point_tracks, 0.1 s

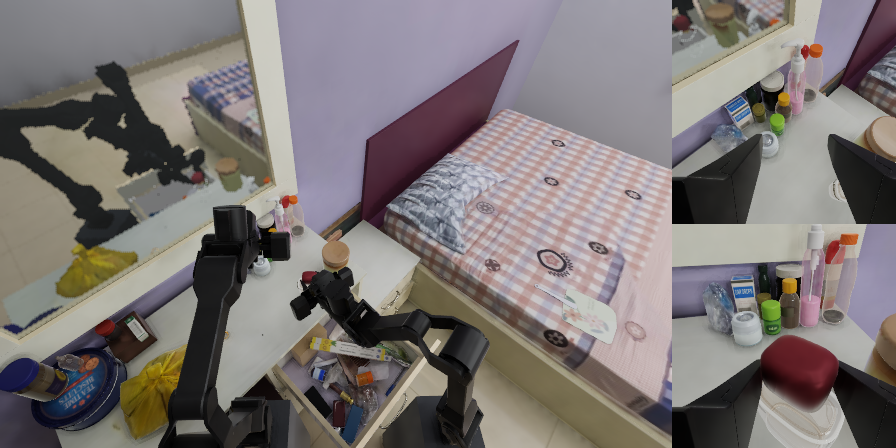R -75 157 879, -58 -39 71, 80 -44 41, 41. L -195 39 747, -3 -18 98, 100 -3 3, 44. Camera 885, 0 -64 -77
0: (334.2, 303.6, 0.794)
1: (300.6, 285.1, 0.867)
2: (318.5, 274.0, 0.892)
10: (241.5, 253.8, 0.629)
11: (268.4, 239.8, 0.748)
12: (241.4, 240.5, 0.746)

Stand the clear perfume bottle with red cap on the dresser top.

0: (334.4, 304.3, 0.798)
1: (302.4, 284.9, 0.873)
2: (317.2, 275.7, 0.894)
10: (241.4, 253.6, 0.628)
11: (267.8, 239.5, 0.747)
12: (241.8, 240.2, 0.745)
